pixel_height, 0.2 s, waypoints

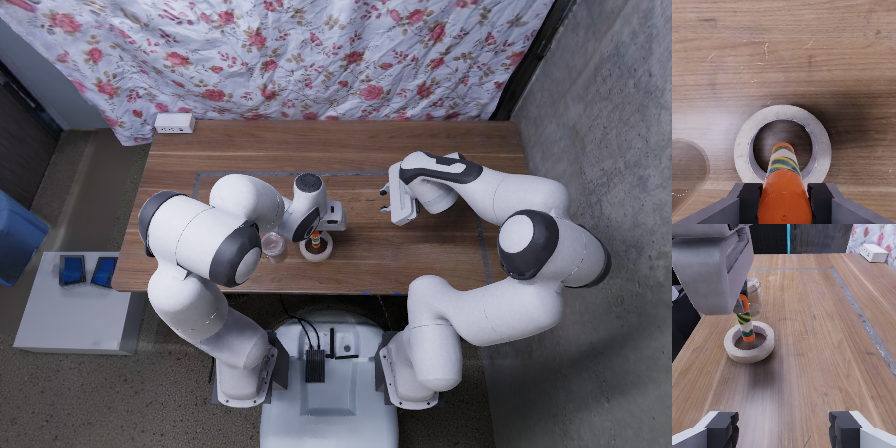R 142 1078 634, -70 71 1, 1 0 100, 50. L -78 1136 557, 0 100 0, 100 0 -1, 25. Camera 1257, -1 89 46, 100 1 0

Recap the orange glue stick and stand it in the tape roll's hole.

R384201179500500500501 L315233107500500500490
